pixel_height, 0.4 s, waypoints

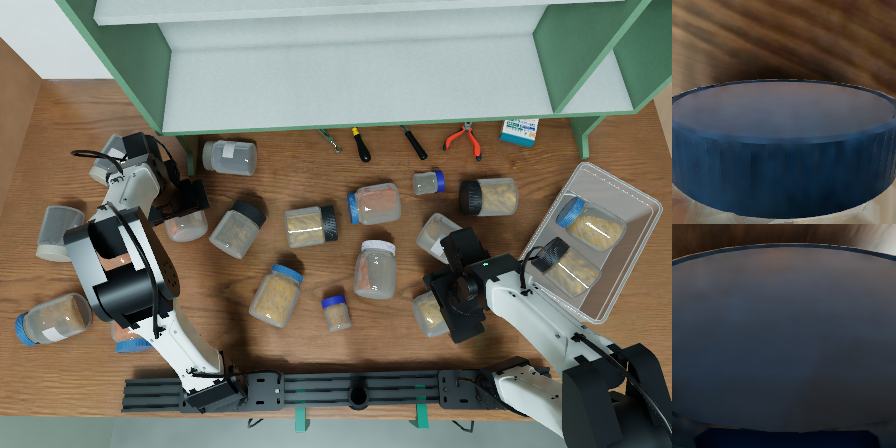R 203 878 134, -16 98 -7, 38 -1 -93, 92. L -363 877 359, -6 99 13, 94 1 35, 92. Camera 916, -2 94 35, 100 2 0

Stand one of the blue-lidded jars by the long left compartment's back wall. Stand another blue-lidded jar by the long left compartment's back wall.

R443307049501500501476 L181207052500499500476
